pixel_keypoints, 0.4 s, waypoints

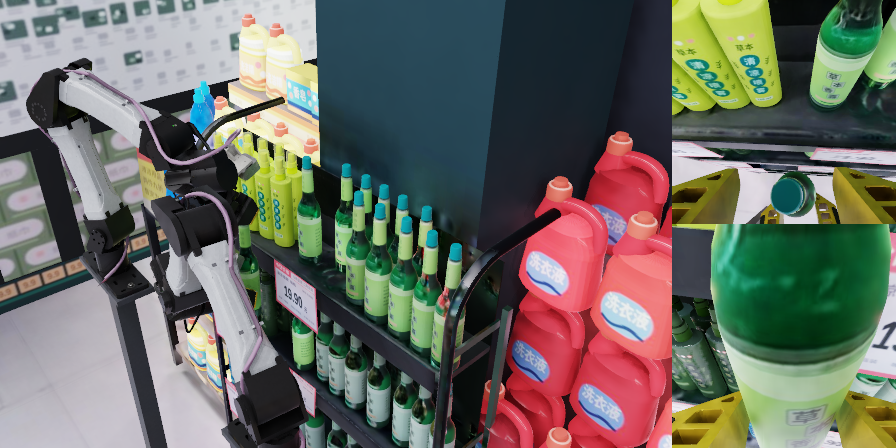R -194 142 1365, 61 -7 79, 78 27 -57, 44. L -185 -30 1285, 51 29 81, 71 39 -59, 49. Camera 796, -1 -85 -52

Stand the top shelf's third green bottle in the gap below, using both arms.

R368658555411628532417632550 L357416473418462449404436464
